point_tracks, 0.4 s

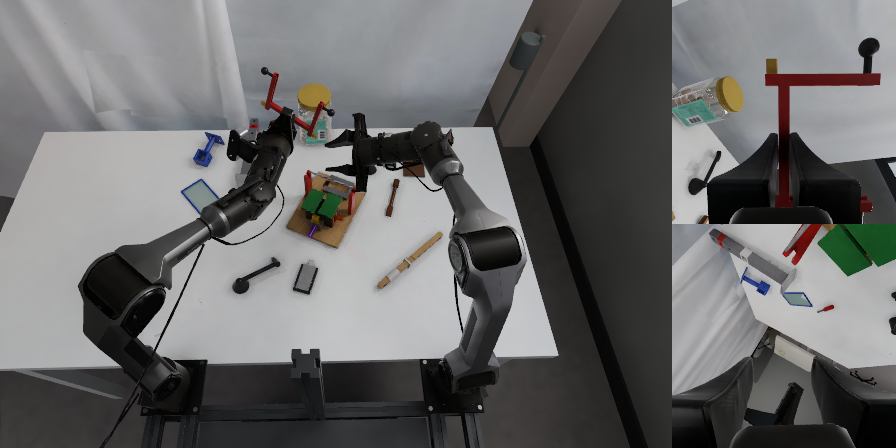R -8 -146 892, -83 3 55, 2 100 -2, 46. L -102 -216 849, 20 -77 60, 32 -53 -79, 8. Camera 951, 1 -50 -87
0: (381.4, 150.2, 0.826)
1: (332.0, 142.4, 0.893)
2: (332.6, 172.2, 0.892)
10: (270.2, 159.2, 0.777)
11: (288.8, 115.2, 0.838)
12: (285.8, 125.2, 0.860)

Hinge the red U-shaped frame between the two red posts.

0: (384.4, 142.9, 0.807)
1: (335.1, 131.5, 0.874)
2: (328.6, 159.0, 0.857)
10: (269.8, 158.6, 0.777)
11: (287.8, 116.0, 0.841)
12: (285.6, 123.0, 0.857)
